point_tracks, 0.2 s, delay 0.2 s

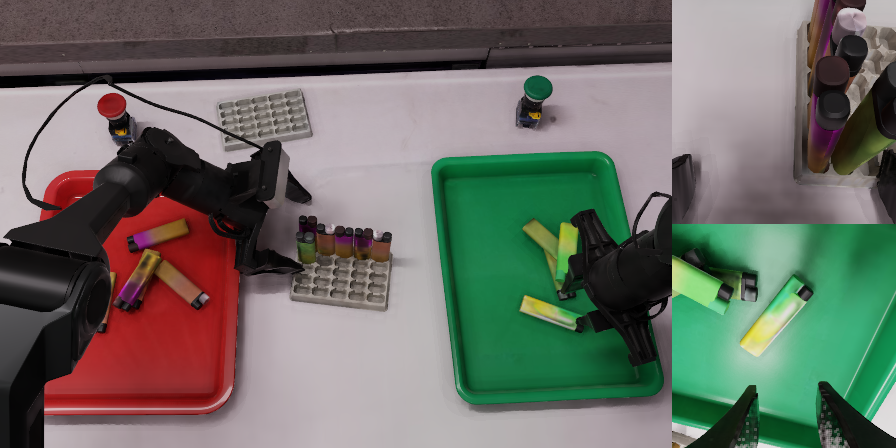R 270 87 808, -16 35 92, 27 91 -30, 30. L -50 9 939, 71 37 59, -7 88 -46, 99. Camera 871, 0 -43 -90
0: (640.4, 271.4, 0.697)
1: (573.2, 281.5, 0.815)
2: (590.3, 324.9, 0.800)
10: (221.0, 194.4, 0.867)
11: (292.3, 274.1, 0.911)
12: (301.2, 191.1, 0.966)

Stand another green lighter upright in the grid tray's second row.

0: (676.2, 282.4, 0.721)
1: (596.6, 285.6, 0.837)
2: (597.9, 328.3, 0.820)
10: (221.0, 194.8, 0.869)
11: (290.2, 275.8, 0.913)
12: (300.5, 192.8, 0.969)
